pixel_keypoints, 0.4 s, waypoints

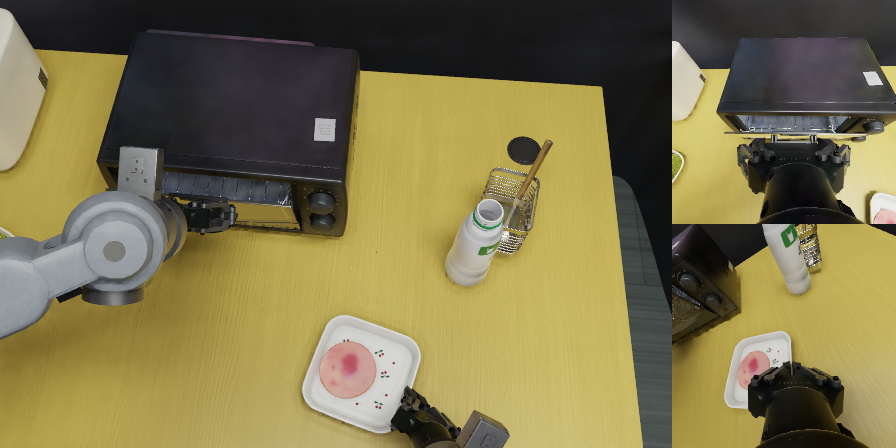R 104 236 972, -10 -24 97, 86 47 21, 4. L -195 -27 940, 5 -15 99, 100 8 -4, 95. Camera 995, 0 -45 -89

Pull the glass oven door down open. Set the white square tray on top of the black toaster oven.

R592816499567743500578752499 L334593519398548512320538512
